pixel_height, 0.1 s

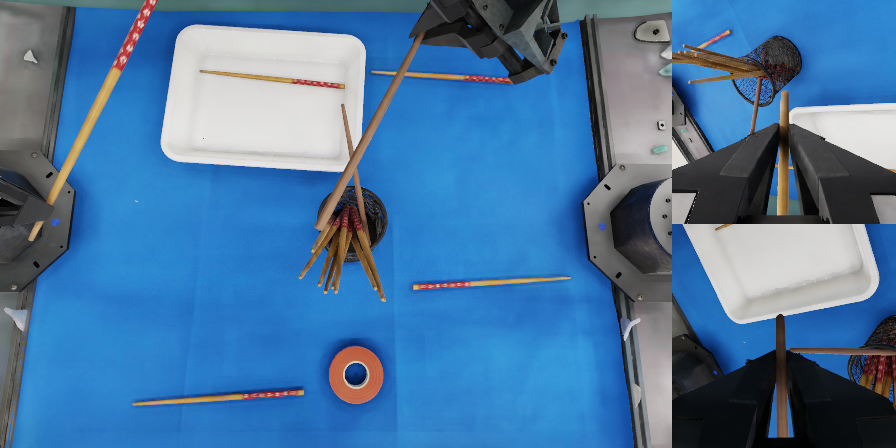R 87 369 264, -51 84 19, 73 54 -41, 1. L -232 343 87, 54 83 -13, -73 54 41, 3. Camera 665, 2 98 21, 100 -2 0

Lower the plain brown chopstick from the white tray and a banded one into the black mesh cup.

R437030325514481506499 L058191349488482491497
